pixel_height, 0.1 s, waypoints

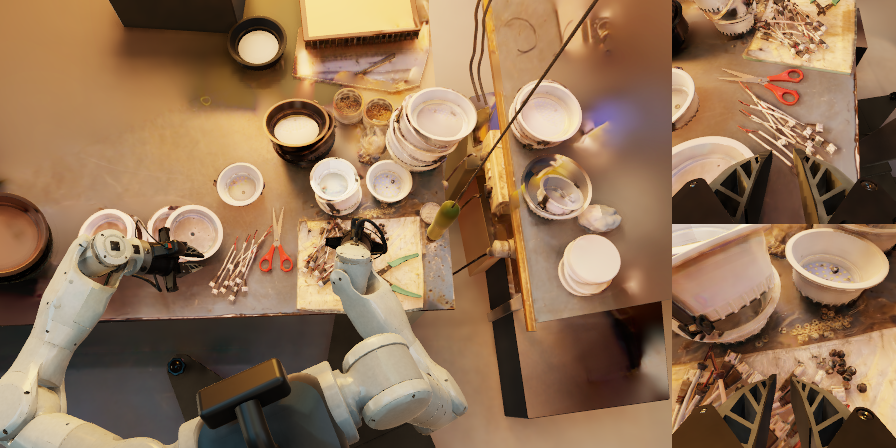R 52 1332 400, 9 80 60, 99 0 -14, 11. L -327 1249 309, 60 79 13, 22 0 -98, 18. Camera 1377, 0 95 31, 100 0 0

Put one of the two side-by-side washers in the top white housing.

R354231046500504500499 L199261128500500500501
